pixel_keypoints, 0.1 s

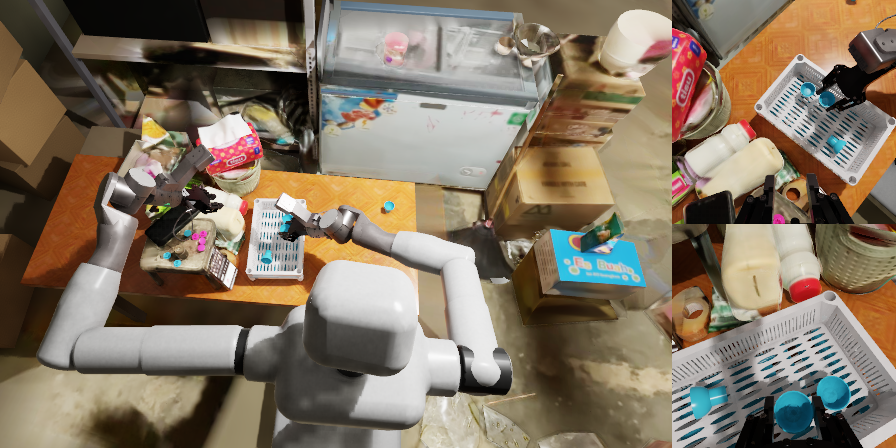R -162 16 1303, -65 5 76, 44 -79 42, 35. L -329 -61 1101, 43 5 90, 64 69 -35, 29. Camera 1257, 1 -46 -89

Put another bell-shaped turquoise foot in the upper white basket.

R472510513448521515454505511 L346459500386477499374456501
